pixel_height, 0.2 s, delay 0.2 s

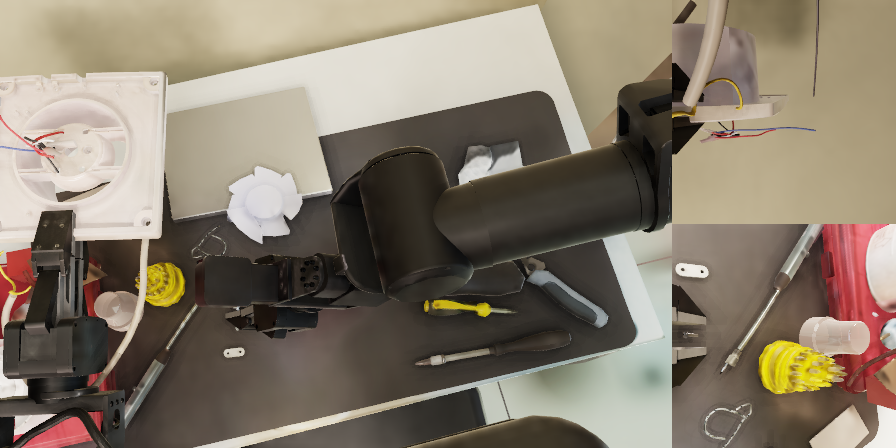R -115 769 95, -61 79 -3, -5 0 100, 18. L -234 528 129, -5 -8 100, 0 -100 -8, 11. Camera 789, 0 97 25, 100 0 0

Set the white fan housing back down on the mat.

R253294060489504504501 L063231261500500500489
